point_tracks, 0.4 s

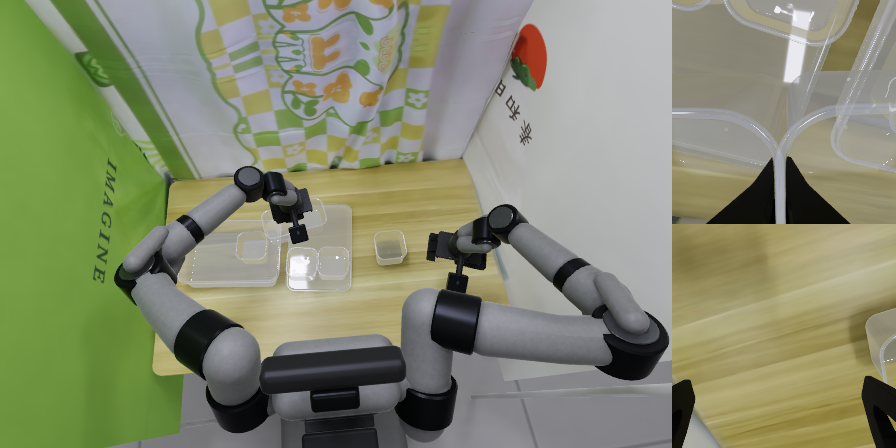R 288 90 1008, 1 41 91, -98 -18 9, 89. L -114 -15 1090, 1 41 91, -96 26 -10, 3. Camera 1126, -2 -41 -91
0: (463.6, 242.5, 0.899)
1: (472.2, 263.9, 1.003)
2: (428.6, 255.9, 1.014)
10: (288.8, 197.8, 0.980)
11: (289.9, 219.7, 1.089)
12: (298.3, 217.4, 1.091)

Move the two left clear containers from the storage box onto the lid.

0: (463.5, 242.5, 0.899)
1: (472.2, 263.8, 1.003)
2: (428.5, 255.8, 1.014)
10: (299.4, 195.2, 0.984)
11: (300.1, 216.6, 1.093)
12: (307.4, 215.5, 1.094)
